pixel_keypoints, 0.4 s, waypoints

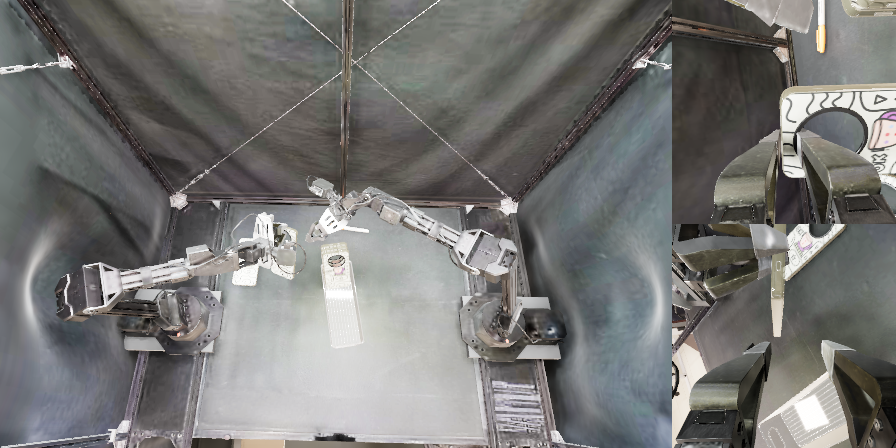R -65 33 1108, -68 46 57, 43 -37 82, 40. L -150 16 1117, 48 -33 81, -8 91 42, 11. Camera 1255, 0 -42 -91

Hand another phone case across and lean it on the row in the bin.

R500485489465522487477508493 L422535505448517503448507507
